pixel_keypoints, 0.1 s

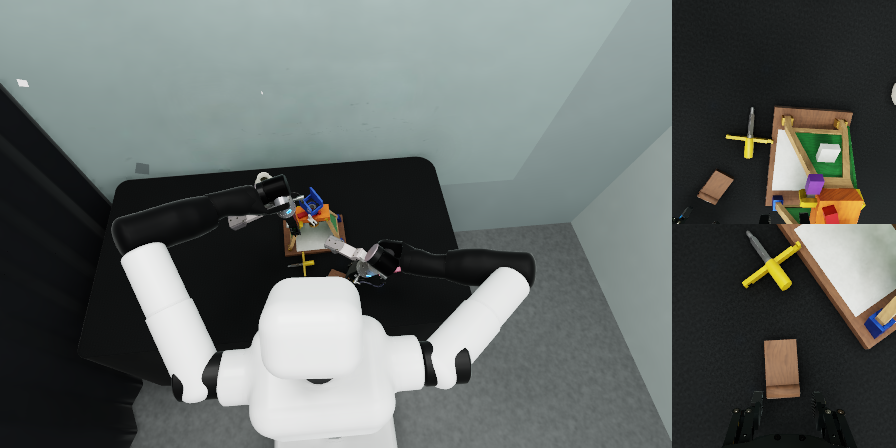R 36 163 1262, -34 26 90, 48 -78 40, 48. L -124 10 1199, 12 37 92, -28 -88 39, 29. Camera 1238, 0 -50 -87

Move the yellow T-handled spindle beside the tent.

R528572500507587502517565498 L458498515464508515467532512
